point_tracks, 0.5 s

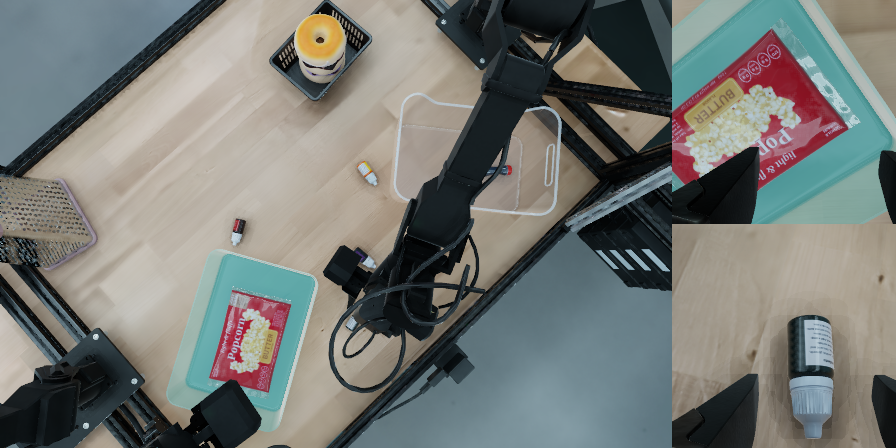R 44 148 660, -38 61 69, -83 -56 3, 39. L -169 259 505, 8 10 99, -80 60 0, 41. Camera 699, 1 -8 -100
0: (397.2, 274.4, 0.577)
1: (376.9, 321.6, 0.659)
2: (347.6, 301.7, 0.661)
10: (154.9, 474.4, 0.386)
11: (186.1, 438.8, 0.505)
12: (223.9, 410.5, 0.505)

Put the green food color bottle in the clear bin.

0: (391.2, 280.2, 0.589)
1: (372.6, 326.3, 0.671)
2: (343.3, 306.5, 0.673)
10: (154.8, 474.4, 0.386)
11: (185.9, 439.0, 0.506)
12: (224.1, 410.5, 0.505)
